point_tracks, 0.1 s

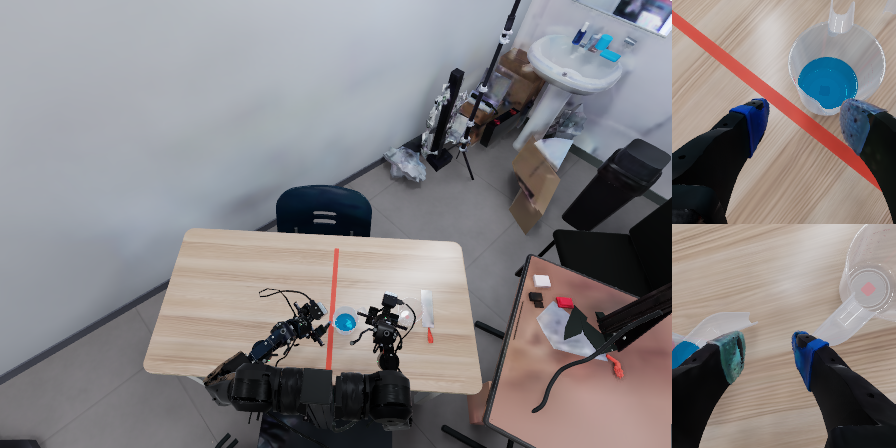R 156 307 1248, 8 -6 100, 95 29 -6, 29. L -37 315 1230, 61 -8 79, 57 73 -38, 46. Camera 1354, 1 -54 -84
0: (382.9, 324.6, 1.128)
1: (374.2, 310.7, 1.249)
2: (387.9, 315.1, 1.246)
10: (300.8, 326.9, 1.136)
11: (330.6, 324.3, 1.218)
12: (319.7, 308.4, 1.243)

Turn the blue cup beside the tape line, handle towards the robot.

0: (392.0, 320.4, 1.129)
1: (383.2, 307.5, 1.251)
2: (397.3, 311.8, 1.246)
10: (310.0, 327.0, 1.132)
11: (337.5, 324.1, 1.218)
12: (328.7, 310.9, 1.238)
